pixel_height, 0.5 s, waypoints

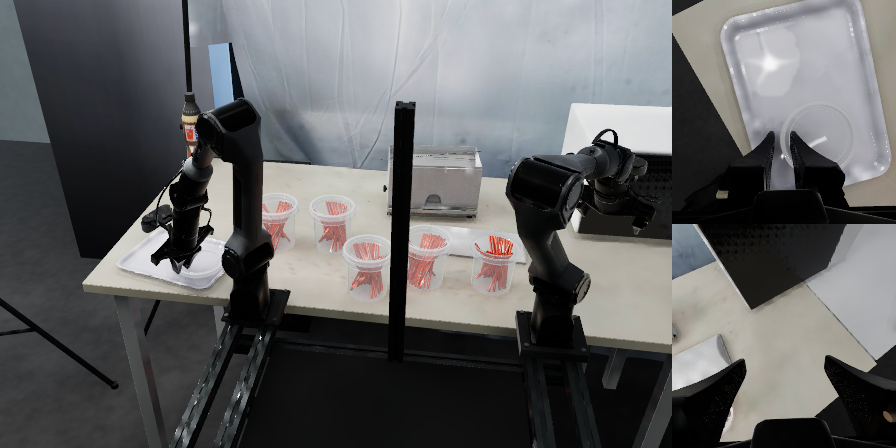R 574 644 1089, 38 81 44, 76 0 -65, 100. L -360 806 1152, -24 95 19, 62 0 79, 20. Camera 836, 0 52 86, 100 0 0

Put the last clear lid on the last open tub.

R611218193500500500500 L183271015500500499501
